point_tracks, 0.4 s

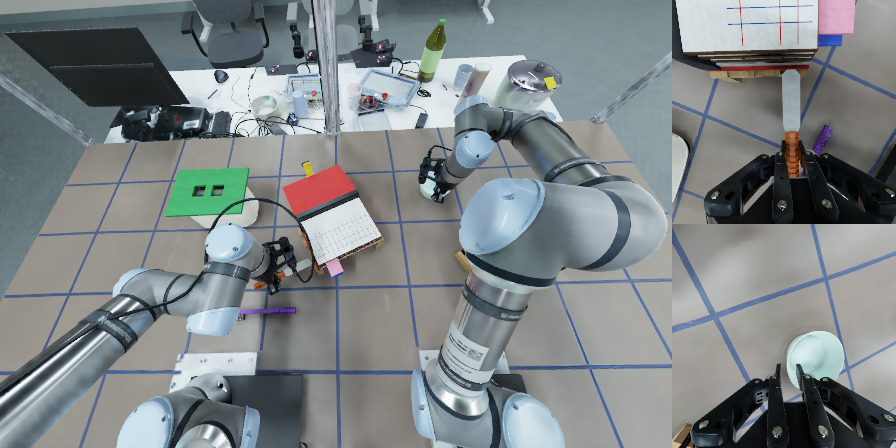R 367 -114 850, 11 23 97, 31 -93 19, 27. L -185 163 707, 5 42 91, 43 81 -40, 21. Camera 810, -5 -42 -91
0: (447.2, 179.4, 0.734)
1: (434.2, 198.9, 0.846)
2: (437.1, 187.2, 0.854)
10: (262.2, 267.6, 0.598)
11: (277.8, 283.3, 0.699)
12: (273.4, 271.3, 0.715)

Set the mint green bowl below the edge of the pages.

0: (445.2, 181.6, 0.748)
1: (432.6, 200.5, 0.859)
2: (435.5, 188.9, 0.868)
10: (262.2, 267.5, 0.598)
11: (276.6, 280.2, 0.703)
12: (274.5, 274.3, 0.711)
